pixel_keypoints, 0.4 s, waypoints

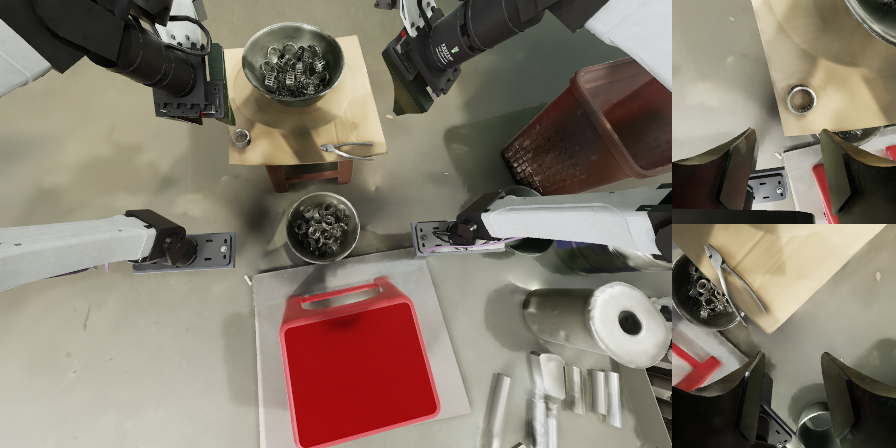R 119 -218 413, -47 -10 88, 55 -81 20, 50. L -219 -192 434, 5 -22 98, 100 5 -4, 59. Camera 740, 4 -25 -97

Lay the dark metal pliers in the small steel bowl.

R562300620503372558506319550 L346321530410334512371339517
